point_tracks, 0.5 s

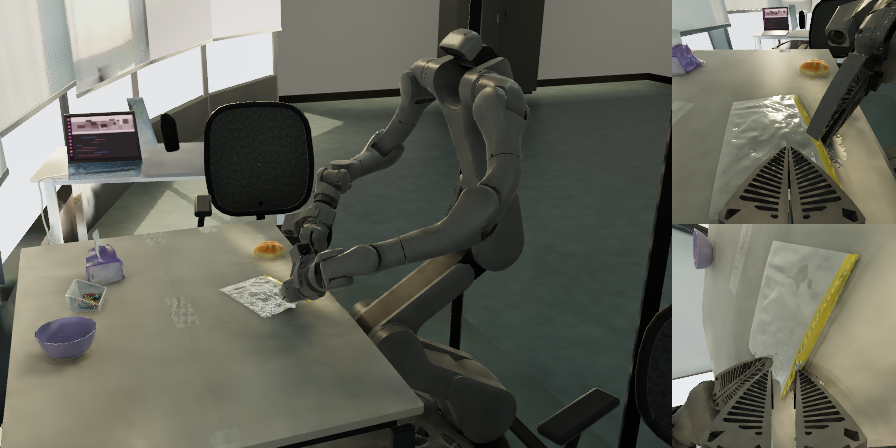R -106 159 1917, -28 85 -45, 24 52 82, 30. L -133 185 1869, -39 27 88, 89 -14 43, 0. Camera 834, 0 -94 -34
0: (309.5, 245.0, 1.971)
1: (293.3, 279.7, 1.897)
2: (298.8, 288.2, 1.938)
10: (300.5, 287.0, 1.763)
11: (288.0, 295.1, 1.873)
12: (280.9, 296.5, 1.864)

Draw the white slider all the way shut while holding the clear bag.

0: (303.6, 242.4, 1.989)
1: (287.3, 276.6, 1.914)
2: (292.7, 285.0, 1.955)
10: (302.1, 290.6, 1.765)
11: (290.0, 299.1, 1.875)
12: (282.9, 300.7, 1.866)
